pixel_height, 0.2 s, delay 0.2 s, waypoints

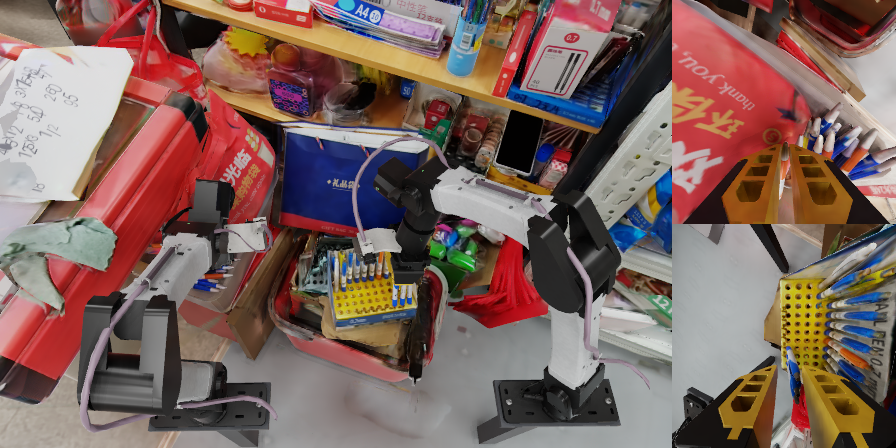R 113 888 387, -23 92 -31, -19 27 94, 24. L -240 889 456, -18 88 45, 16 47 -87, 6. Camera 959, 0 87 49, 100 0 0

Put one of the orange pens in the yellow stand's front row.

R396275067499500499501 L214239079504500499495
